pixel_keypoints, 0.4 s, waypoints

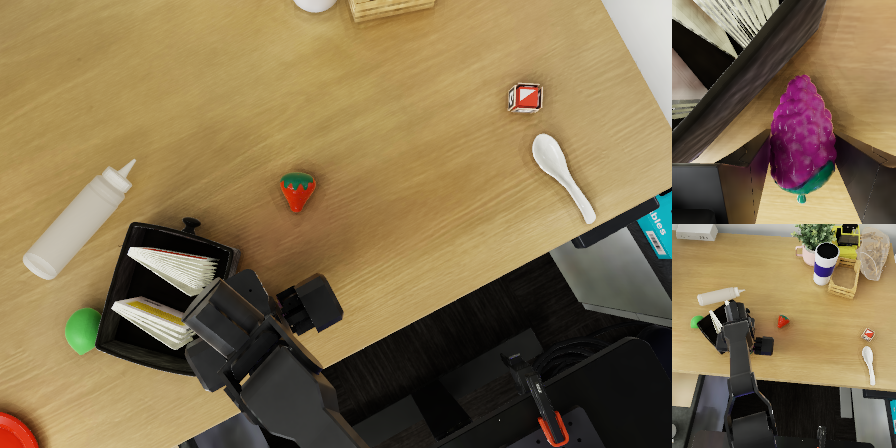R -98 120 830, -20 -13 97, 87 -47 12, 40. Camera 858, 0 -5 -100

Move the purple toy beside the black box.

R435681500397661499454615502
